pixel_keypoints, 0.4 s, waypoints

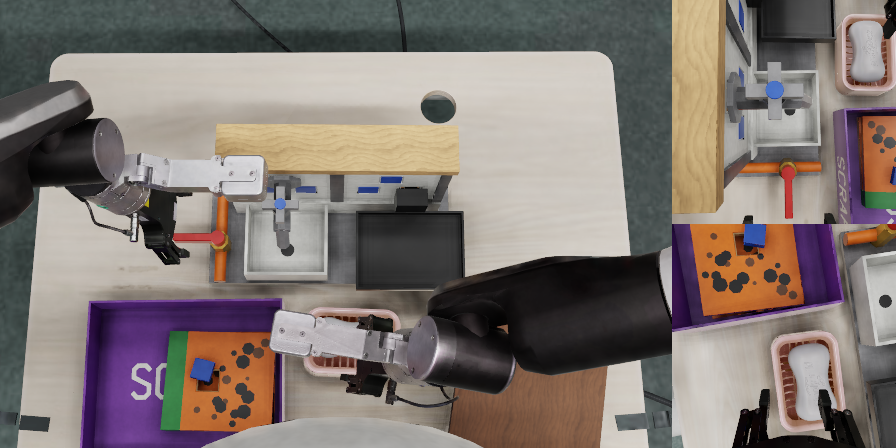R 23 155 987, -36 14 92, 17 -96 21, 46. L -186 -3 994, 23 24 94, 0 97 -25, 68. Camera 1092, 0 -25 -97

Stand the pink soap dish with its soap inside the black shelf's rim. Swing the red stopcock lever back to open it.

R561710510518764506521674510 L311468526351562524355452524
